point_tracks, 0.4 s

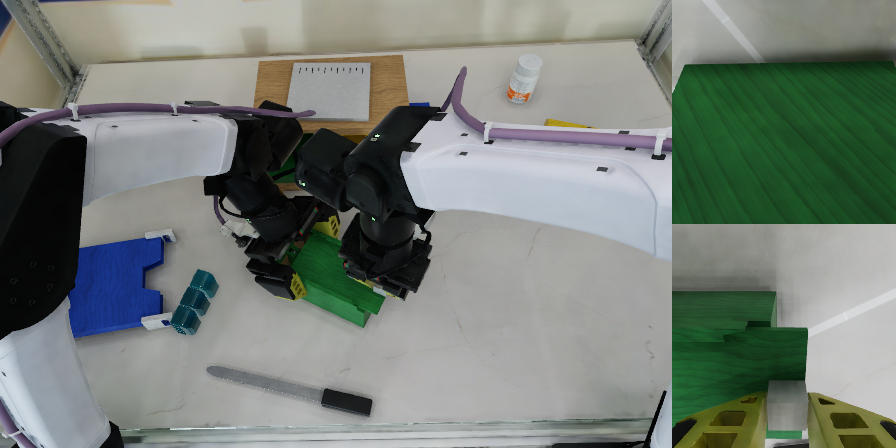R 59 78 598, 4 55 83, 89 36 -29, 18. L -28 58 654, 49 65 58, 46 -76 46, 79. Camera 619, -5 -54 -84
0: (386.9, 234.7, 0.498)
1: (369.0, 279.0, 0.603)
2: (395.8, 290.7, 0.592)
10: (266.9, 207.9, 0.585)
11: (332.5, 238.3, 0.677)
12: (298.3, 294.6, 0.631)

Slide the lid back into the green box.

0: (365.1, 228.6, 0.504)
1: (357.8, 275.2, 0.607)
2: (371.7, 281.4, 0.601)
10: (266.4, 208.1, 0.585)
11: (325.4, 249.6, 0.667)
12: (305.3, 282.5, 0.641)
